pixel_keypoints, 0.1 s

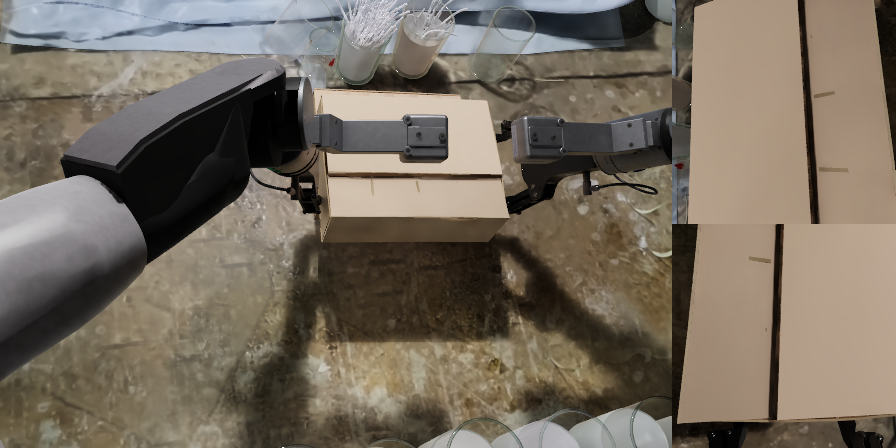R 202 -67 874, -62 11 77, -2 -99 12, 70. L -26 -67 831, 12 6 99, 1 100 -6, 70. Camera 859, 17 -42 -89

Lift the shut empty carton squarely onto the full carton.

R744376509660458507656352507 L464373509483454508482347508
